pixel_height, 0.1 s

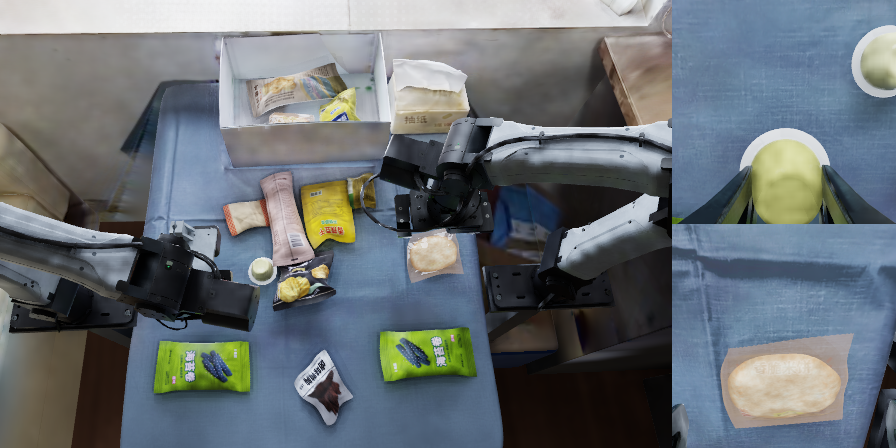R 167 793 319, 4 100 0, 100 -4 5, 98. L -197 791 207, 0 97 25, 100 -1 5, 33. Camera 860, 0 92 38, 100 0 0

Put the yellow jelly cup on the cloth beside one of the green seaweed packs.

R437229067500500500501 L215310034500492502496
